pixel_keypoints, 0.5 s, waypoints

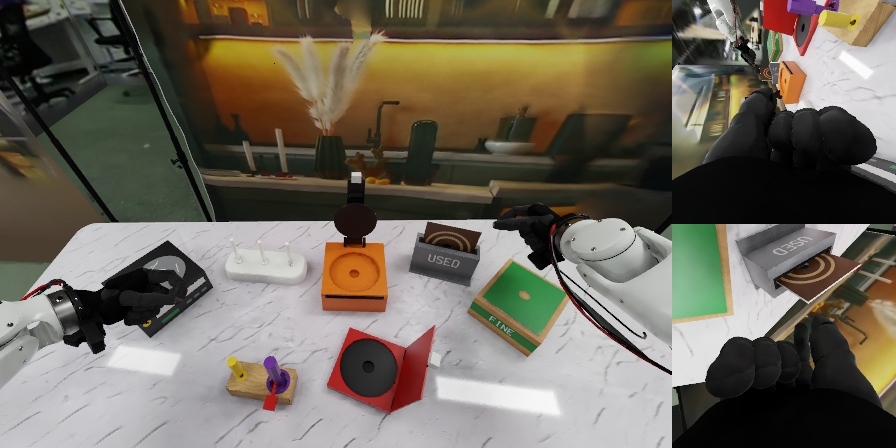R 374 -2 714, -78 -23 58, -61 6 -79, 12, tips 6 -135 188, 7 -168 190, 10 -130 121, 20 -128 110, 29 -125 98. L -285 120 562, 97 -4 -22, 22 -2 98, 0, tips -23 156 175, -29 170 178, -16 137 116, -2 136 108, 9 134 100. Camera 702, -2 -71 -71

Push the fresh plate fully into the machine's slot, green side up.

R725552497669510488668509501t504495497i503505497 L291598499349597500341600500t500500500i500500500
